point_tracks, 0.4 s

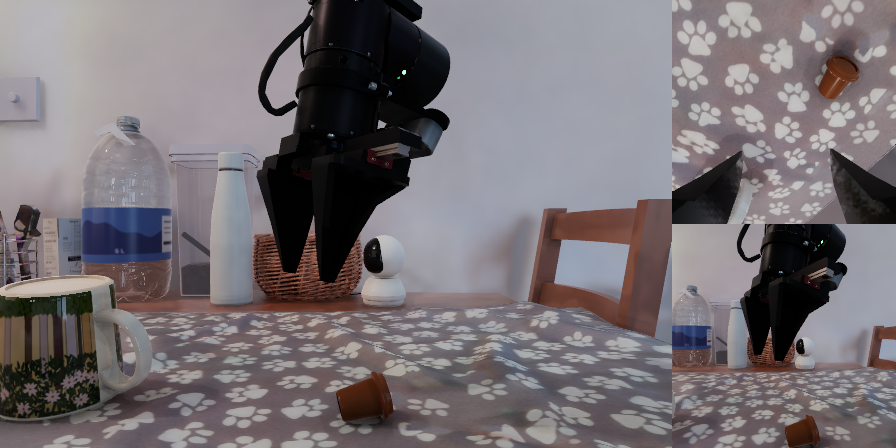R -20 27 320, -16 98 -9, 53 1 -85, 53. Camera 131, -1 -100 0
0: (334.6, 99.5, 0.331)
1: (285.1, 257.7, 0.351)
2: (334.7, 265.9, 0.289)

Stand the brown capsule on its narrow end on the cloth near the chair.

0: (386.6, 107.4, 0.314)
1: (339.5, 270.1, 0.346)
2: (373.0, 285.3, 0.276)
